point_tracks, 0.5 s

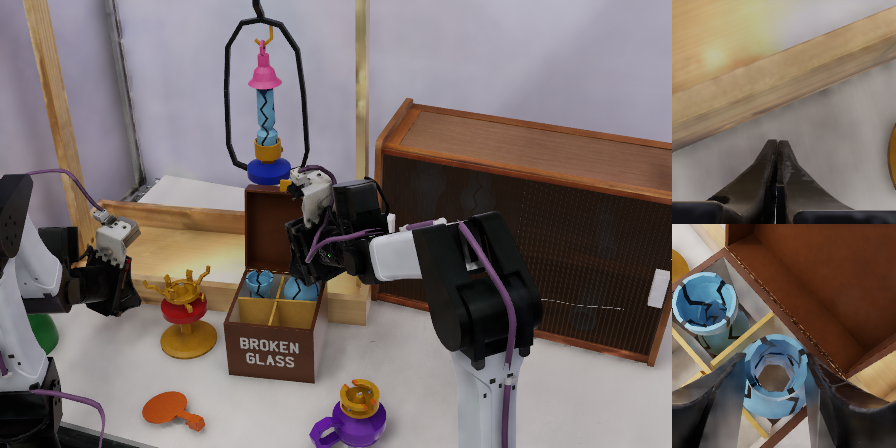R -52 60 1215, -58 -4 81, 76 -38 53, 33. L -346 127 1332, 47 -3 88, 85 29 -45, 0. Camera 884, 0 -83 -55
0: (348.2, 269.3, 1.118)
1: (289.2, 269.5, 1.201)
2: (315.7, 255.7, 1.229)
10: (81.3, 306.0, 1.227)
11: (138.8, 299.7, 1.328)
12: (130.2, 295.8, 1.337)

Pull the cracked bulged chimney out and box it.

0: (345.9, 287.0, 1.138)
1: (296.3, 283.2, 1.230)
2: (306.1, 277.9, 1.240)
10: (81.3, 306.0, 1.227)
11: (138.8, 299.6, 1.328)
12: (130.3, 295.8, 1.337)
